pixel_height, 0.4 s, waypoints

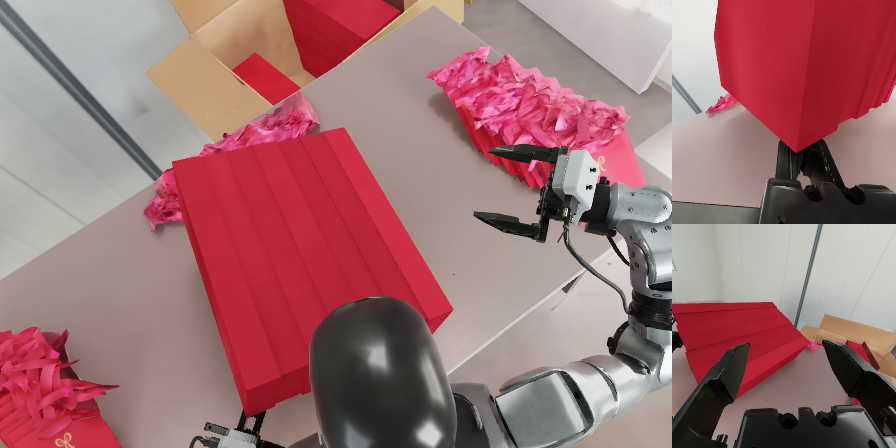R 108 528 310, -94 0 33, 33 -17 93, 80. L -243 739 96, 28 3 96, 93 25 -28, 0. Camera 829, -15 88 45, 99 17 0

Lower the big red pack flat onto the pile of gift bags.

R491183301500500500501 L260389101507498503500
